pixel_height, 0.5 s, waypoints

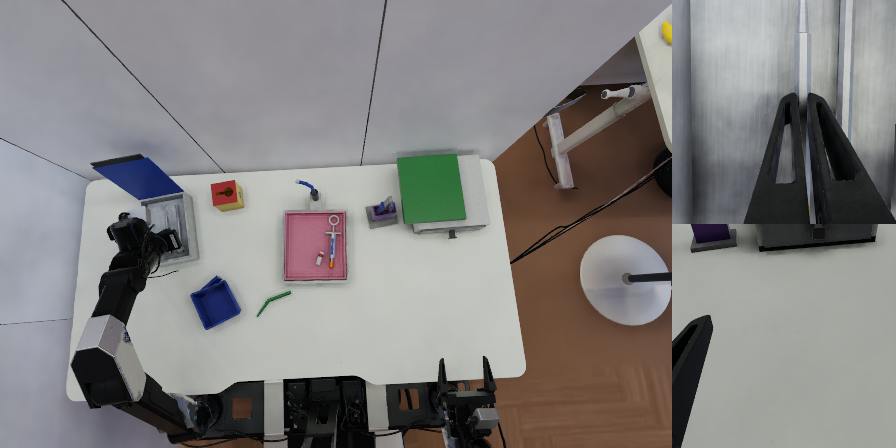R 285 850 -151, -2 3 100, 100 7 2, 97. L -462 907 168, -12 82 56, 98 0 22, 7. Camera 960, -1 98 20, 100 1 0

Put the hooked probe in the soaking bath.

L169233039500500500515
